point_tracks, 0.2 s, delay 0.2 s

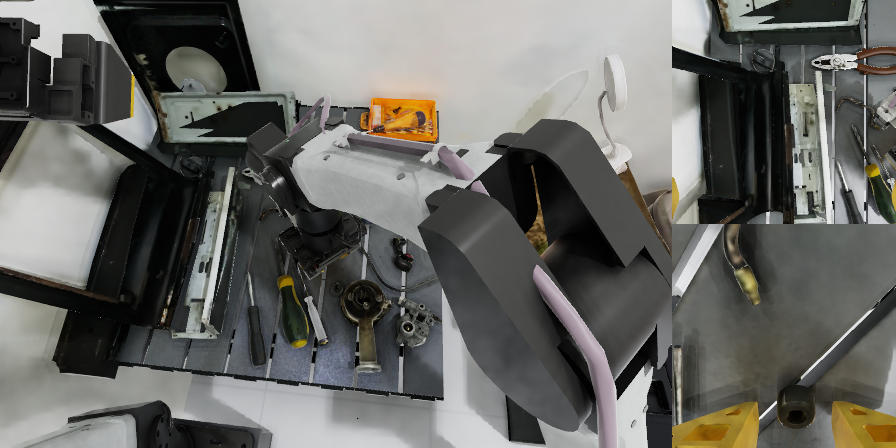R -12 52 587, 6 47 88, 83 -52 21, 31. L -240 -109 339, 8 -2 100, 100 5 -8, 94. Camera 558, -6 -46 -88
0: (319.9, 220.7, 0.482)
1: (313.7, 267.6, 0.582)
2: (341.7, 249.6, 0.593)
10: (-105.7, 34.9, 0.220)
11: (123.5, 100.5, 0.335)
12: (1.2, 97.4, 0.344)

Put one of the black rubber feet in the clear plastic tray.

0: (318.7, 221.1, 0.486)
1: (317.0, 265.3, 0.588)
2: (336.7, 252.8, 0.596)
10: (-106.1, 34.7, 0.220)
11: (123.4, 100.2, 0.334)
12: (1.0, 97.1, 0.344)
